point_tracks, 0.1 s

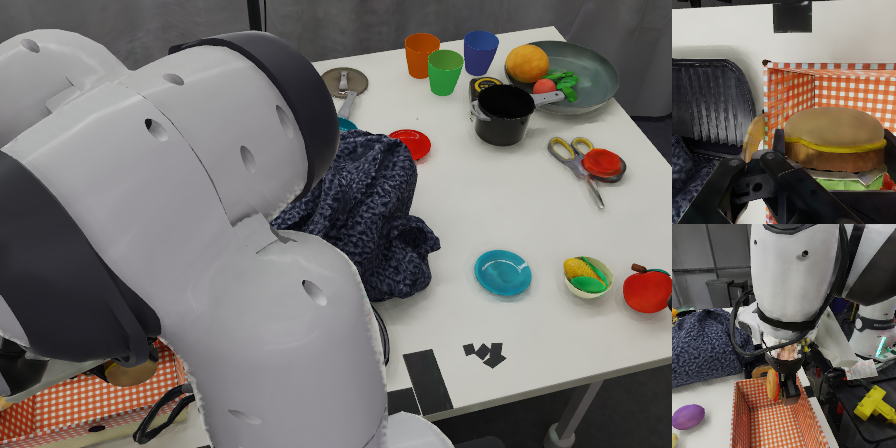R -279 192 944, 35 56 75, -90 41 12, 68. Camera 965, 0 -66 -75
0: (75.2, 324.6, 0.854)
1: (159.6, 351.9, 0.939)
2: (103.2, 377.3, 0.949)

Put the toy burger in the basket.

0: (88.4, 343.6, 0.889)
1: (154.9, 373.6, 0.977)
2: (124.9, 386.7, 0.982)
